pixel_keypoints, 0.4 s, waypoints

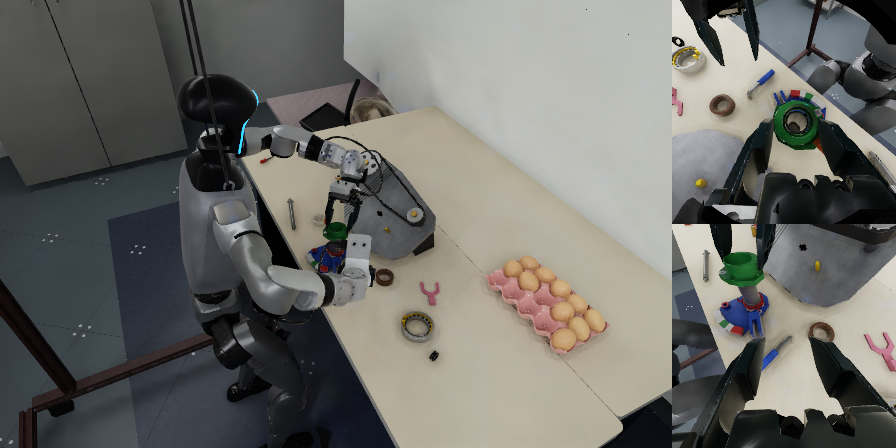R 49 101 1056, 9 -12 99, 99 9 -8, 47. L 5 6 1147, -26 96 -6, -94 -23 26, 47. Camera 863, 0 -74 -67

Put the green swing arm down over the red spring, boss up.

R518585500506564500537568500 L513434490498503491507506501
